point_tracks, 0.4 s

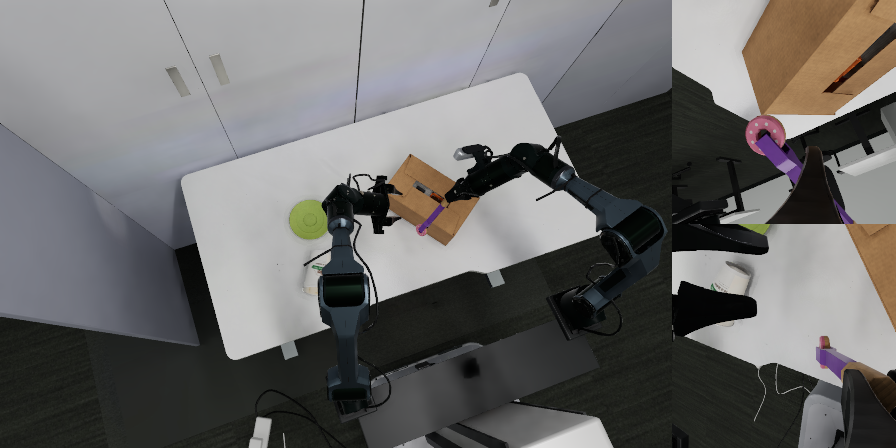R 290 -70 1226, -56 34 75, 73 -22 65, 16. L 157 -46 1276, 68 3 73, 5 -100 -1, 54. Camera 1455, 0 -28 -96
0: (491.2, 175.9, 1.136)
1: (448.4, 197.4, 1.215)
2: (456.7, 194.7, 1.238)
10: (367.4, 203.8, 1.188)
11: (397.4, 192.1, 1.276)
12: (395.9, 220.7, 1.277)

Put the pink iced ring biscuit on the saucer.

0: (498.8, 182.4, 1.152)
1: (452.5, 197.7, 1.224)
2: (456.8, 198.8, 1.238)
10: (368.8, 213.6, 1.188)
11: (396.3, 204.5, 1.283)
12: (402.0, 231.4, 1.264)
